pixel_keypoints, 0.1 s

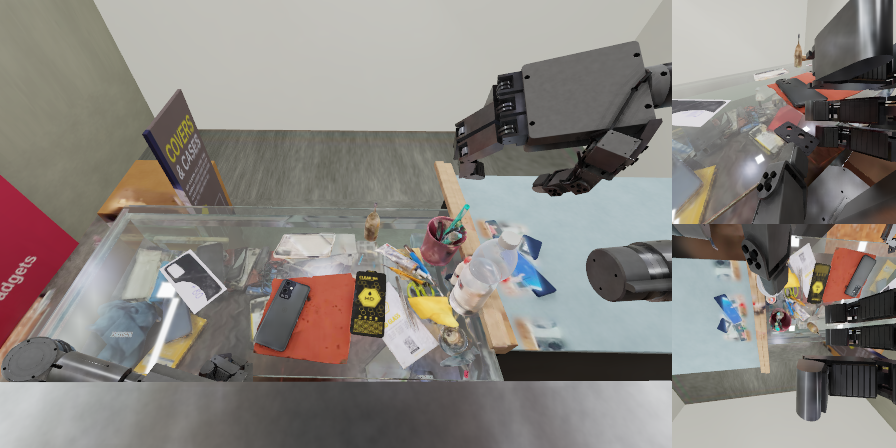R 252 -78 418, 17 46 87, 78 48 -40, 61, tips -59 -57 143, -75 -126 141, -52 -147 140, -6 -90 64. L -211 291 566, 3 -8 100, 100 -5 -3, 16, tips -56 93 118, -59 121 117, -28 123 114, -11 105 32. Base. Head 0 50. Camera 632, 0 -64 -77

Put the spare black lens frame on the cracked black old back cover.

R714316500646402502706438498t500500500 L361780495399712496384713496t500500500i500500500m500499500r500500500 B500500500
